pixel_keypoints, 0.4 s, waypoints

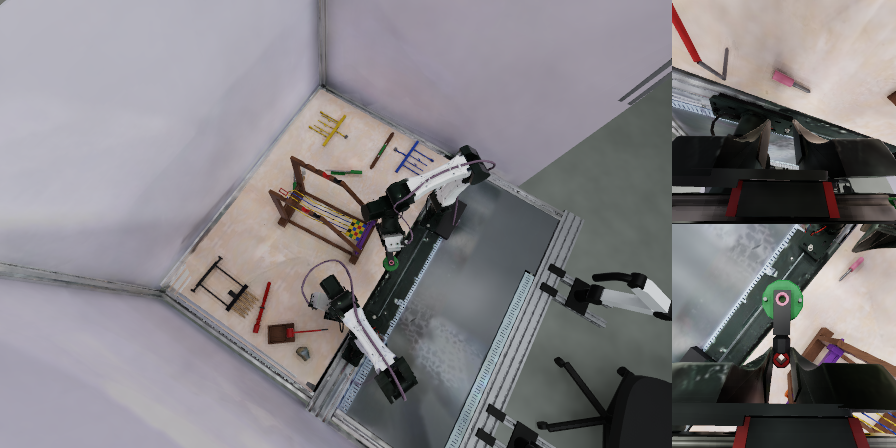R 189 73 1165, 8 87 48, -99 11 -3, 25. L 44 327 1171, -9 36 93, 21 -91 37, 33. Camera 1298, 1 -28 -96

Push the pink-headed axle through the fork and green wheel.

R551486500555530500549530500 L511627511505623507509640513
